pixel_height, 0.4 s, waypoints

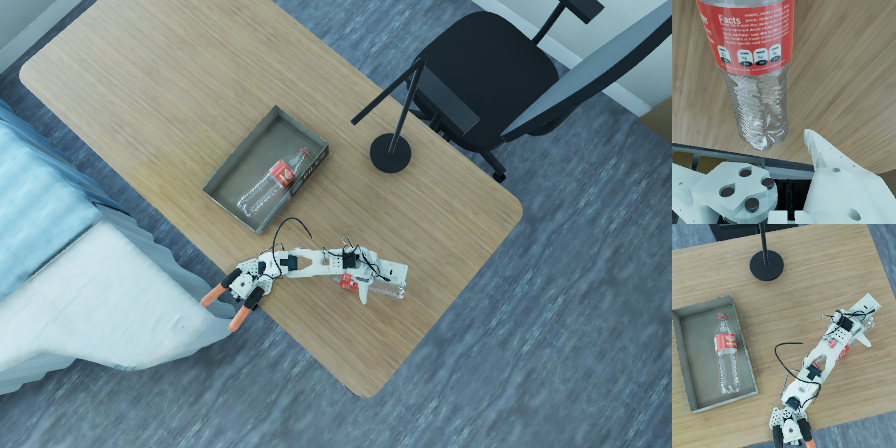R 105 1093 110, 45 89 -2, 23 -9 97, 91. Camera 1191, 1 98 21, 100 -1 0

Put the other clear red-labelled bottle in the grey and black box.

R375274038500499495502
